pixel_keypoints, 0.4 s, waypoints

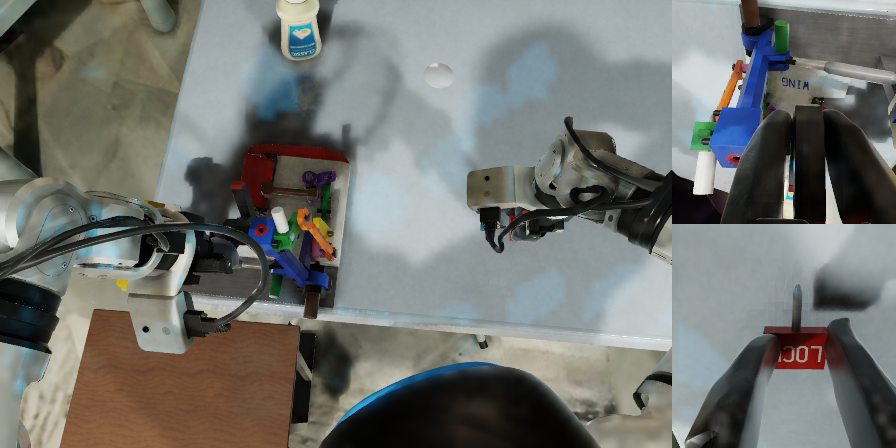R 238 2 665, -1 38 93, 11 -92 38, 33. L -114 32 523, 30 13 95, -95 -1 30, 12. Camera 661, 0 -35 -94

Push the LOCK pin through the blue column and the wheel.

R723440500685514510684492491 L309516497376547492393549499
